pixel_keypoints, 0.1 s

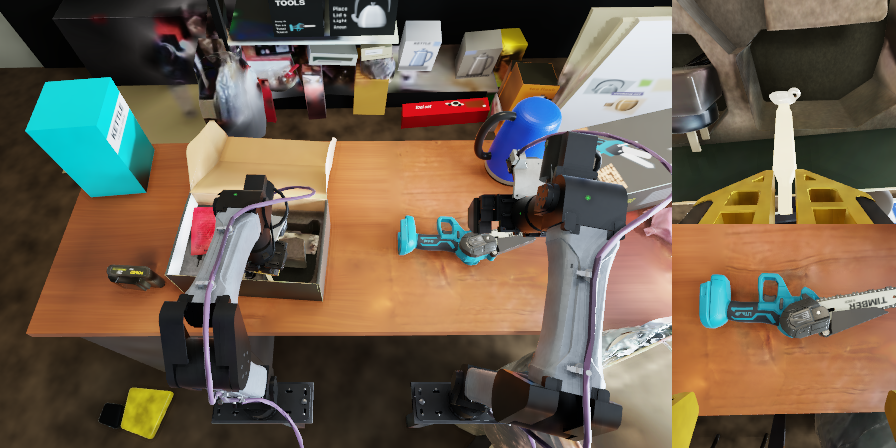R 306 -10 708, 2 5 100, 100 2 -2, 93. L -149 98 858, 2 52 85, 99 13 -10, 6. Camera 923, -2 -49 -87

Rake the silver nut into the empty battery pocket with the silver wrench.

R702484500638491500701492500 L422529502436569502427568501
